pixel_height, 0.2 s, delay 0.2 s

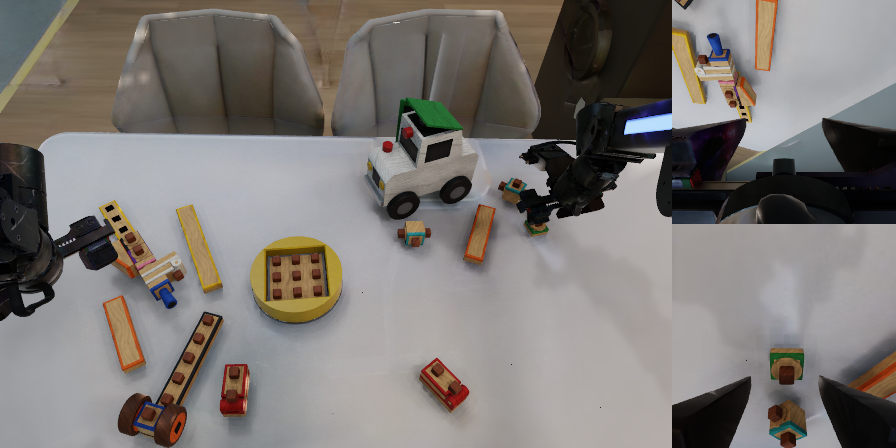R 367 659 568, -5 97 25, -97 1 -26, 54. L -345 507 338, -32 87 38, -78 -1 -62, 79. Camera 702, 0 76 64, 100 0 0

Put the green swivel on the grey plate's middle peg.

R547218043500500500501 L045288197501500500501
